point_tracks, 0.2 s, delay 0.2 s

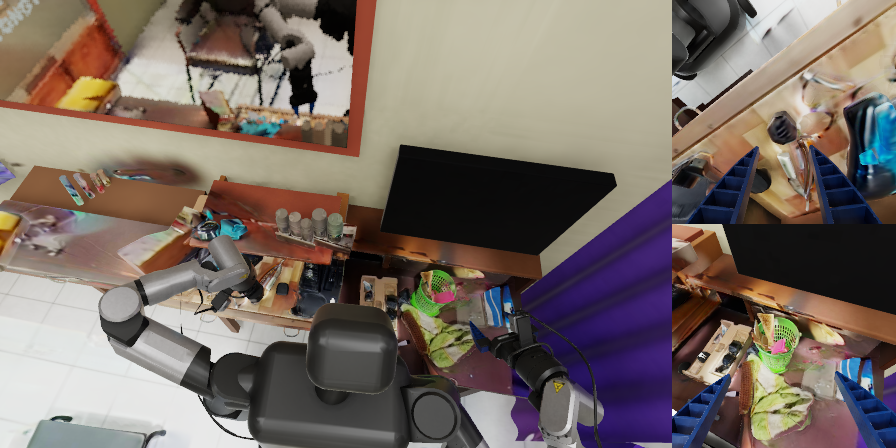R 430 272 1038, -23 -38 89, 96 -21 16, 102. L -267 221 1197, 1 46 89, -74 -59 32, 48. Camera 1368, 2 -50 -86
0: (518.7, 350.7, 0.930)
1: (470.0, 326.8, 1.028)
2: (509.3, 315.7, 1.047)
10: (244.5, 280.4, 1.091)
11: (246.1, 285.9, 1.208)
12: (260.2, 299.6, 1.186)

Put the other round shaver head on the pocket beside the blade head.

10: (247.8, 285.6, 1.125)
11: (248.7, 290.8, 1.241)
12: (263.1, 304.0, 1.220)
